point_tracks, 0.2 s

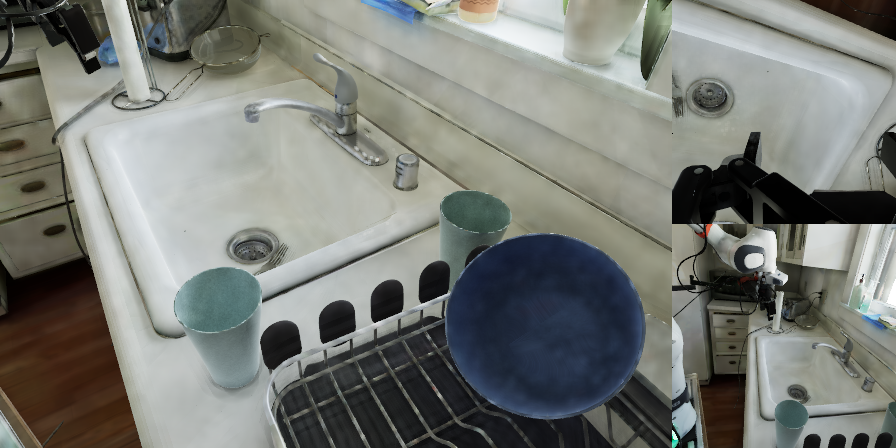R -384 -246 671, -4 55 83, -76 -55 33, 88. Camera 486, 0 -77 -64
0: (34.0, -24.3, 0.571)
1: (97.1, 73.8, 0.653)
2: (55.3, 42.3, 0.689)

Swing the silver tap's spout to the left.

0: (50.7, -22.7, 0.572)
1: (102.9, 69.8, 0.659)
2: (76.3, 50.3, 0.682)
